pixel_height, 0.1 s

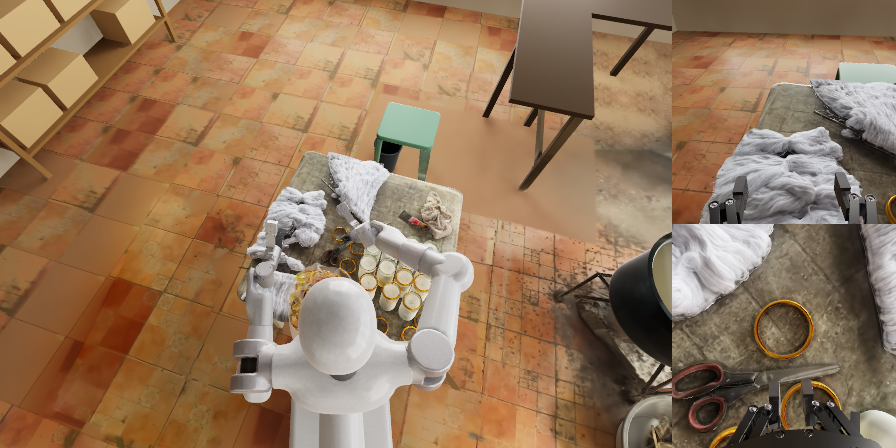R 39 1345 690, -25 86 45, 83 -5 56, 17. L -223 1212 676, 14 24 96, 99 -2 -14, 71. Camera 1454, -1 87 49, 100 1 0

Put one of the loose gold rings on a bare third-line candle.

R345236086501503501499
